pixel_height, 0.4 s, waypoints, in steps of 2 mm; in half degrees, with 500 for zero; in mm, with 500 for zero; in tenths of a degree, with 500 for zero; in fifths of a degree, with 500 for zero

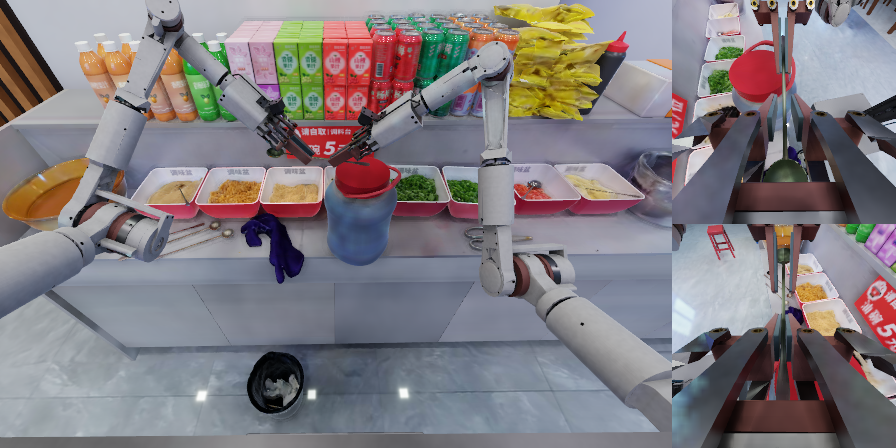R 2 341 534, -75 65 15, 20 0 98, 5. L -66 338 547, 71 69 -15, -21 0 -98, 16. Base. Head 0 46. Camera 1485, 0 71 70, 100 0 0

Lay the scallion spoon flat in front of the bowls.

R337159572500501500527 L306154573500500500484 B500500500
